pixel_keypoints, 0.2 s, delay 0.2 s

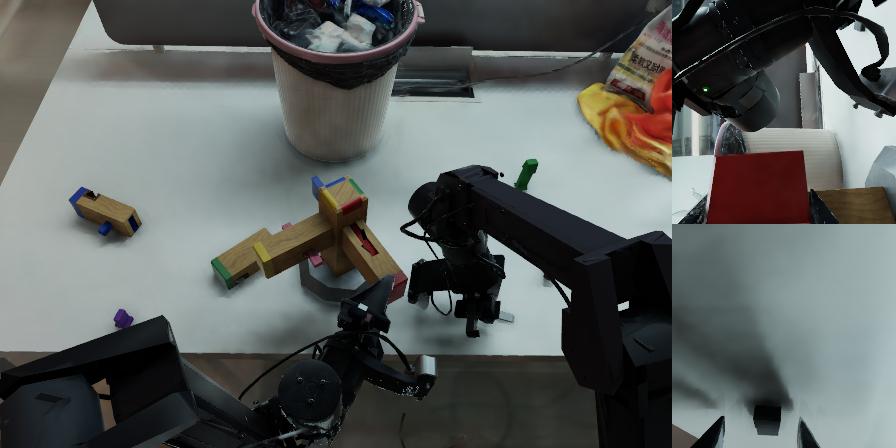R 231 127 772, 41 63 66, 27 -77 57, 34. L 60 88 654, 49 -70 52, -2 58 81, 44. Camera 716, 2 -58 -81

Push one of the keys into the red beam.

R636559507651649509655606505 L501724500546616492549589509
